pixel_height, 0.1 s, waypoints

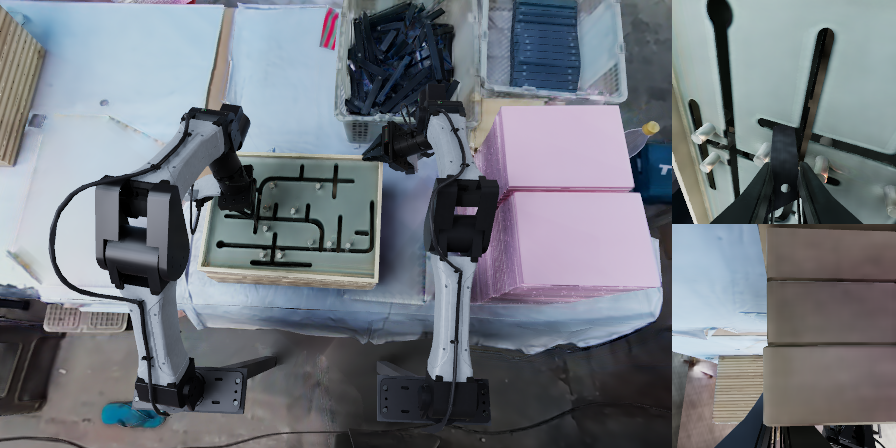R 70 844 416, -76 64 3, -3 1 -100, 6. L -197 812 271, 11 95 -30, -7 31 95, 17. Camera 1006, -1 96 28, 100 1 0

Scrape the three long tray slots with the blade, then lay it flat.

R368157162499500499494 L249210195501500500483
